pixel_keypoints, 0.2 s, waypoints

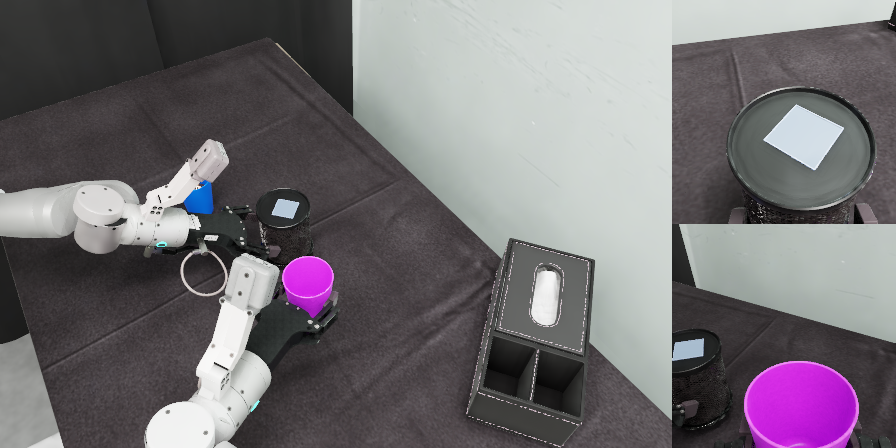R -35 87 733, 43 -50 75, 90 34 -29, 57. L -114 15 916, 80 7 60, 39 70 -60, 71. Camera 773, 0 -65 -76

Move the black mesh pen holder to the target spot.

R424694500453588496494614503 L343532481421582471415525466
